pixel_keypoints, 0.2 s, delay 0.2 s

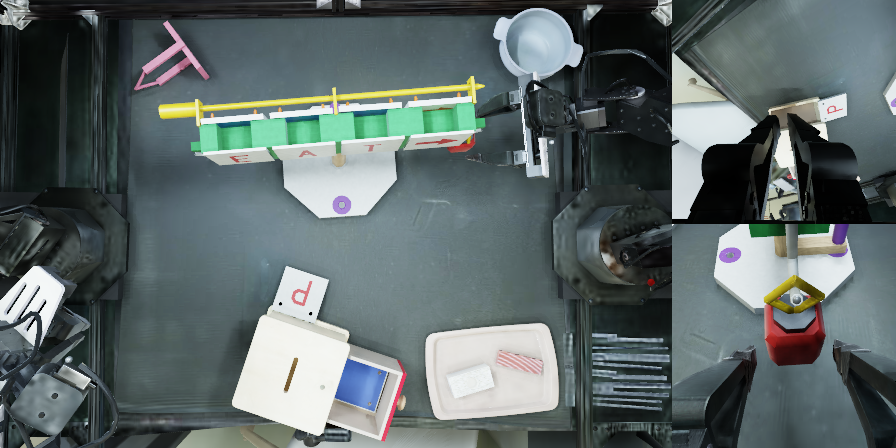R 213 -135 754, -87 9 48, -7 -100 5, 51. L -306 126 571, 21 17 96, 54 -84 3, 5. Camera 862, -1 -4 -100

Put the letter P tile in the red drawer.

R732348483649405484645333484 L155665500250647500240668500
